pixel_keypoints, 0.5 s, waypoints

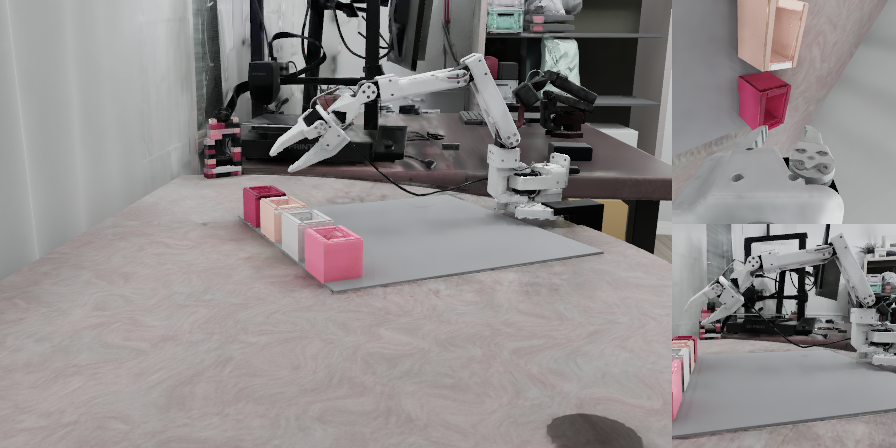R -73 -96 1059, -73 67 13, -60 -54 -59, 32. Camera 271, 0 -97 -25

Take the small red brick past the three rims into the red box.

R516305497468403498444368495
